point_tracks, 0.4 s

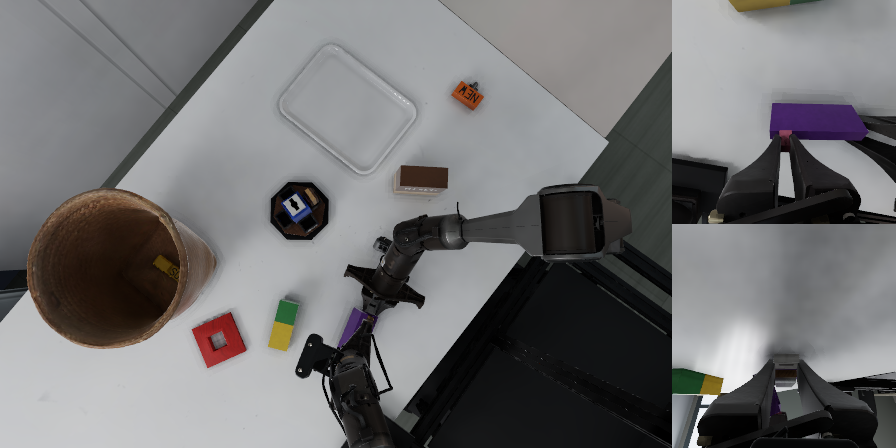R 78 170 910, -27 68 69, 92 39 -3, 23. L 29 257 854, 1 8 100, 39 -92 7, 12. Camera 938, 0 -7 -100
0: (393.7, 270.7, 0.827)
1: (363.6, 301.2, 0.910)
2: (382.7, 309.4, 0.909)
10: (352.0, 370.9, 0.734)
11: (353.7, 347.4, 0.855)
12: (347.5, 362.7, 0.853)

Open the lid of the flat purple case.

0: (393.6, 271.6, 0.828)
1: (369.5, 304.8, 0.910)
2: (378.4, 308.4, 0.909)
10: (333.9, 362.0, 0.743)
11: (340.3, 341.9, 0.863)
12: (334.5, 355.9, 0.861)
